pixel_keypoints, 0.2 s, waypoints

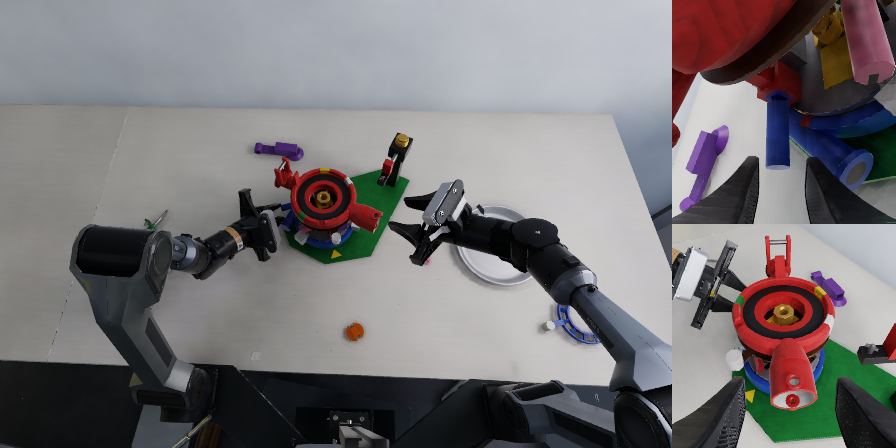R 121 -17 712, -73 -22 64, 54 -77 35, 51. L -135 -24 895, 54 -41 74, 19 91 37, 25. Camera 871, 0 -42 -91

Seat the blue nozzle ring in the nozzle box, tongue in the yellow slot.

R629508500556510499577462501 L397523484438504488433471485
